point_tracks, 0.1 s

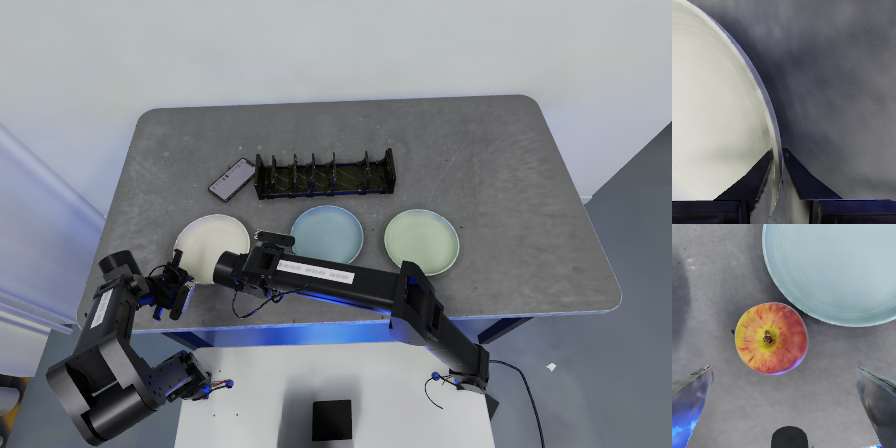R -119 108 827, 5 2 100, 98 17 -5, 90. L -365 138 901, 26 -2 96, -38 92 12, 5. Camera 889, -1 -49 -87
0: (271.8, 277.9, 0.707)
1: (260.3, 266.9, 0.830)
2: (307.4, 275.2, 0.824)
10: (153.1, 288.6, 0.785)
11: (187.6, 283.9, 0.903)
12: (190.9, 274.8, 0.900)

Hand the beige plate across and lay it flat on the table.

0: (267.6, 279.9, 0.717)
1: (258.4, 269.1, 0.841)
2: (305.0, 275.2, 0.832)
10: (155.9, 291.2, 0.796)
11: (190.1, 285.9, 0.913)
12: (192.7, 278.7, 0.911)
